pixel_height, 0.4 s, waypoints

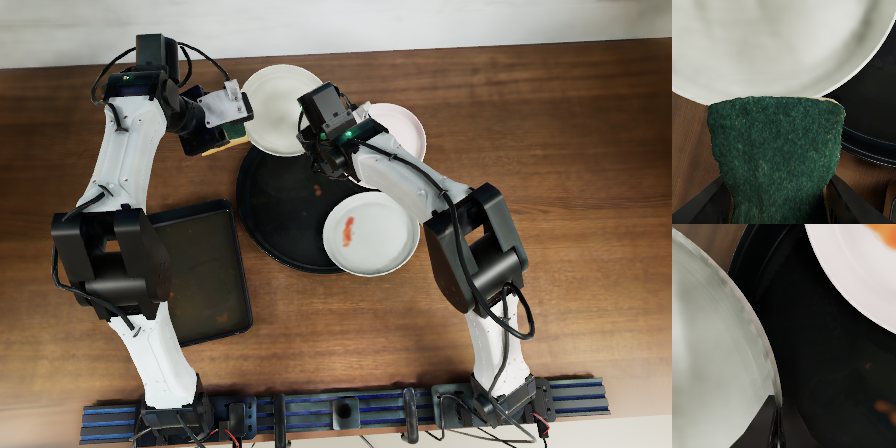R -39 833 480, -26 83 49, 58 54 -61, 3. L -212 781 477, 29 90 32, 36 21 -91, 44. Camera 929, 0 93 36, 100 0 0

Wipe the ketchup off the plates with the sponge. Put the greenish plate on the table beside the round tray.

R339149096496488495497 L220132148500500500456
